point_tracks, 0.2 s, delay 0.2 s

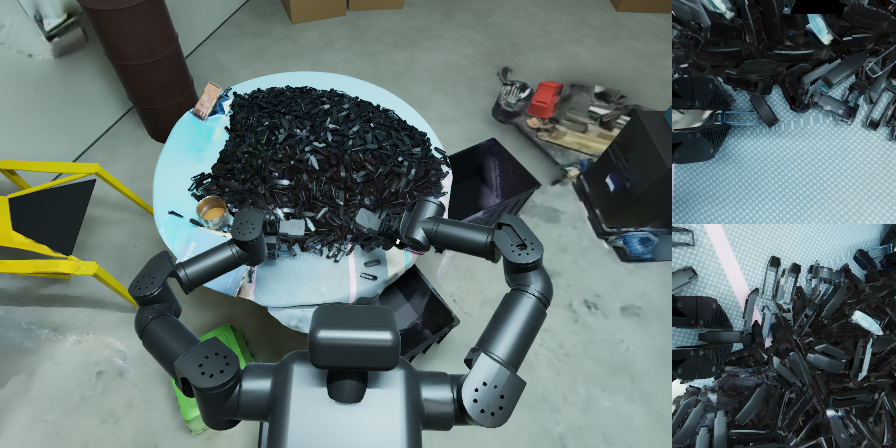R 100 64 1319, -34 21 92, 39 -86 34, 15. L -203 92 1303, -1 38 92, -4 92 -38, 16. Camera 1174, 2 -53 -85
0: (381.7, 236.4, 1.209)
1: (363.8, 247.5, 1.313)
2: (367.6, 238.4, 1.325)
10: (269.9, 239.1, 1.192)
11: (274.5, 256.8, 1.296)
12: (275.6, 246.4, 1.310)

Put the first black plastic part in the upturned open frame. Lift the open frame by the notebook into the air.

0: (382.5, 232.4, 1.191)
1: (365.1, 241.9, 1.297)
2: (367.3, 236.7, 1.304)
10: (268.5, 234.7, 1.168)
11: (273.7, 250.4, 1.275)
12: (274.3, 244.6, 1.283)
